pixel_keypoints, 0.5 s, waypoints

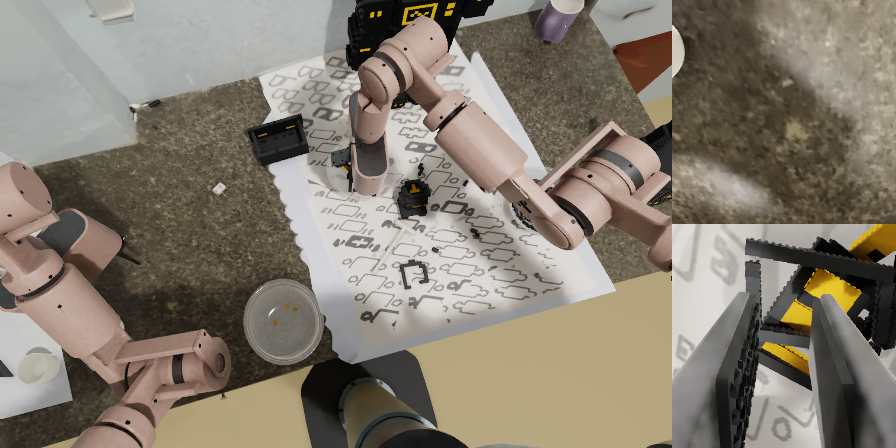R 50 -100 825, -1 23 97, -8 -97 23, 16. L -384 98 715, 2 29 96, 56 -80 23, 82. Camera 833, 0 -30 -96

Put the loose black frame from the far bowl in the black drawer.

R527410553525455545523436544 L236565500299549500259621500
